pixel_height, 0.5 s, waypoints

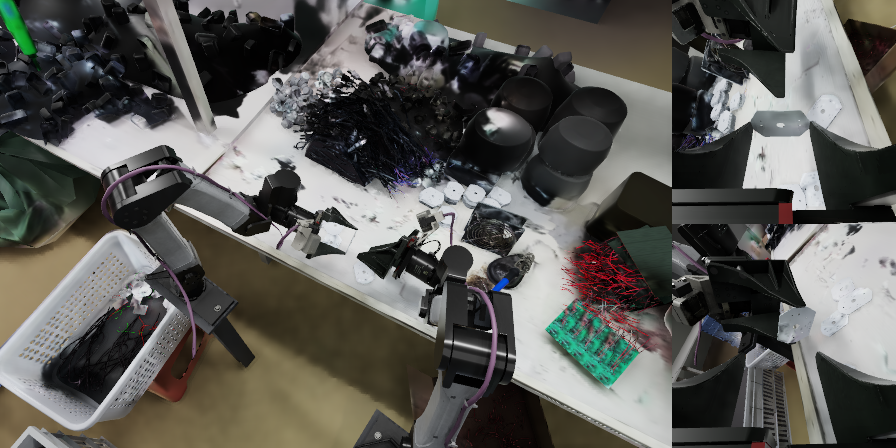R 75 782 411, -81 0 59, 41 71 57, 77. L 25 795 449, 90 23 -38, -43 63 -65, 61. Camera 908, 0 85 53, 100 0 0

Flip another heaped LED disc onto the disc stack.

R370252125499500500499 L347243127496523477489
